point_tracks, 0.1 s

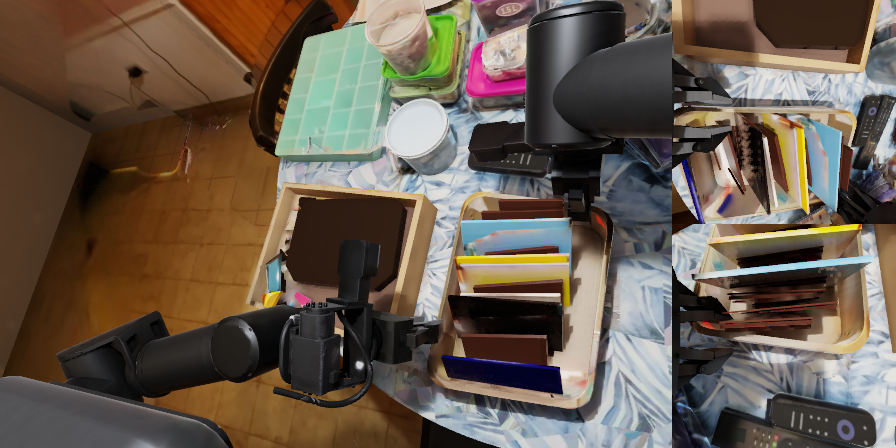R 356 -25 635, 44 54 71, 35 -84 42, 32. L 134 153 650, 75 5 66, 66 0 -75, 28. Camera 743, -51 -33 -79
0: (578.3, 152.2, 0.549)
1: (580.2, 222.1, 0.624)
2: (584.1, 192.5, 0.646)
10: (369.9, 337.6, 0.571)
11: (440.0, 330.5, 0.632)
12: (413.6, 324.7, 0.668)

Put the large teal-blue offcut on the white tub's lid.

0: (579.4, 147.5, 0.542)
1: (580.8, 218.9, 0.617)
2: (585.0, 188.7, 0.639)
10: (353.9, 332.8, 0.559)
11: (427.3, 326.3, 0.620)
12: (400.5, 319.8, 0.657)
